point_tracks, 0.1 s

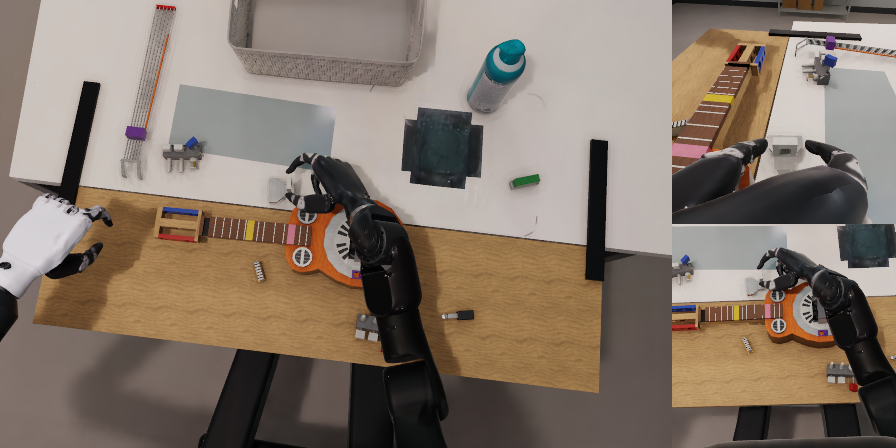R -80 -68 1009, -87 10 49, -1 -98 20, 34, tips -16 92 168, -16 149 178, -33 104 137, -39 104 115, -53 104 115. L -348 19 876, 51 20 84, 47 -88 -8, 31, tips 42 106 148, 42 164 146, 50 116 106, 63 116 91, 86 113 82. Camera 1038, 0 -20 -98
0: (351.3, 174.2, 0.951)
1: (289.3, 199.7, 1.004)
2: (289.7, 168.9, 1.015)
3: (-0.016, 0.092, 0.168)
4: (-0.016, 0.149, 0.178)
5: (-0.033, 0.104, 0.137)
6: (-0.039, 0.104, 0.115)
7: (-0.053, 0.104, 0.115)
10: (25.1, 220.8, 0.775)
11: (109.4, 221.8, 0.874)
12: (94.2, 252.3, 0.878)
13: (0.042, 0.106, 0.148)
14: (0.042, 0.164, 0.146)
15: (0.050, 0.116, 0.106)
16: (0.063, 0.116, 0.091)
17: (0.086, 0.113, 0.082)

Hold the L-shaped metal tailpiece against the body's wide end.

0: (350.3, 174.8, 0.951)
1: (288.5, 202.0, 1.004)
2: (288.8, 168.2, 1.015)
3: (-0.016, 0.093, 0.168)
10: (25.2, 221.0, 0.776)
11: (110.0, 220.8, 0.874)
12: (93.7, 253.6, 0.879)
13: (0.042, 0.107, 0.148)
14: (0.041, 0.163, 0.146)
